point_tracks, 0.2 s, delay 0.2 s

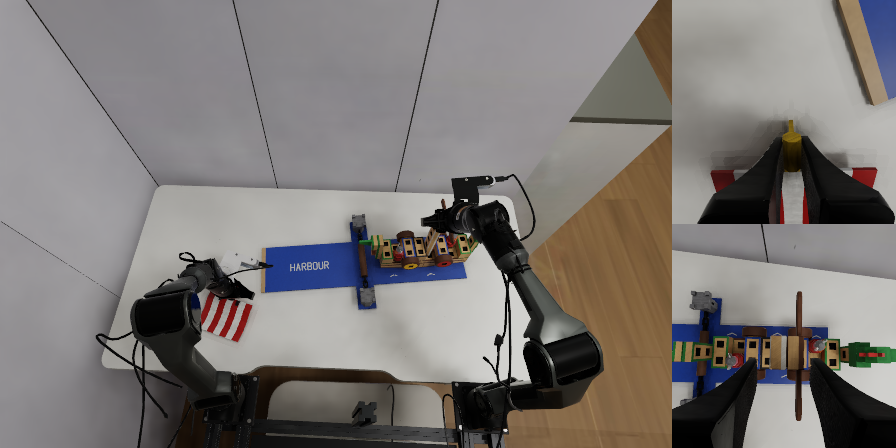R 271 -12 940, -4 -1 100, 100 -7 4, 42. L -293 194 1105, 6 36 93, 95 28 -17, 12. Camera 1089, 0 -48 -88
0: (466.2, 219.2, 0.820)
1: (434.8, 220.1, 0.938)
2: (460.1, 218.3, 0.941)
10: (219.4, 282.5, 0.994)
11: (238.6, 293.5, 1.103)
12: (228.5, 290.0, 1.108)

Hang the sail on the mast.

0: (456.8, 236.9, 0.816)
1: (427.6, 224.6, 0.930)
2: (445.9, 222.1, 0.934)
10: (220.1, 277.4, 0.966)
11: (237.3, 285.9, 1.079)
12: (230.7, 283.7, 1.082)
